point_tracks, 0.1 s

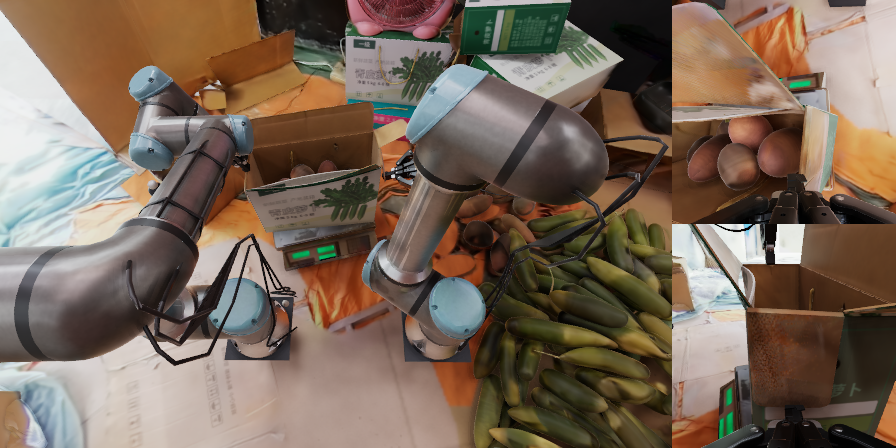R 146 -137 1020, -89 19 42, 3 -88 47, 0. L -239 -153 939, 39 38 84, -90 33 28, 0. Camera 1128, -2 -47 -88
0: (428.8, 165.4, 0.970)
1: (387.2, 179.1, 1.015)
2: (386.9, 173.4, 1.025)
10: (214.6, 140.0, 0.839)
11: (242.4, 167.6, 0.942)
12: (248.8, 164.8, 0.936)

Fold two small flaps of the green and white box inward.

0: (436.5, 163.3, 0.965)
1: (394.3, 177.1, 1.010)
2: (394.0, 171.3, 1.019)
10: (215.3, 140.5, 0.840)
11: (242.9, 168.2, 0.943)
12: (249.3, 165.3, 0.938)
